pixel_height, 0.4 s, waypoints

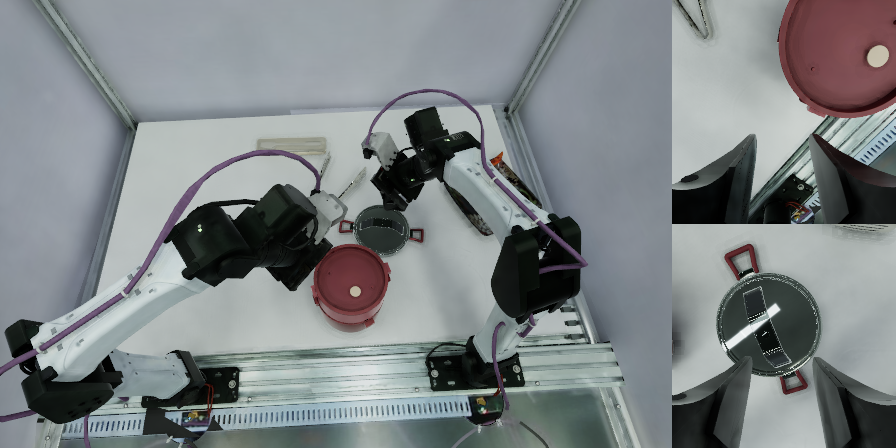R 120 737 463, -50 84 23, 48 5 87, 51. L -73 632 257, 37 85 36, 67 2 -74, 44. Camera 876, -1 88 47, 100 1 0

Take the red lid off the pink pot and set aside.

R425157219514582506501 L353276230489524514495
